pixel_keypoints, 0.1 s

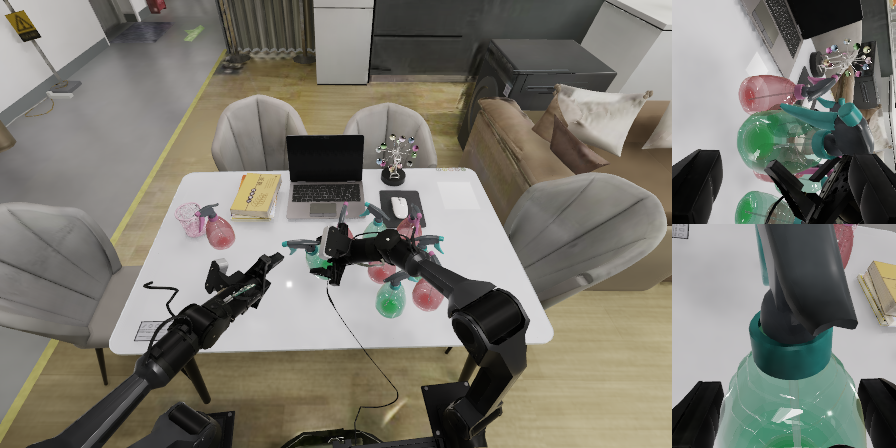R -45 84 817, -79 15 60, 15 -89 43, 68. L -149 110 716, 38 -31 87, 44 -77 -46, 68. Camera 864, 0 -66 -75

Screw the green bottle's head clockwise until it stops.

R519550506482576517485538504 L403604504442553521432595500
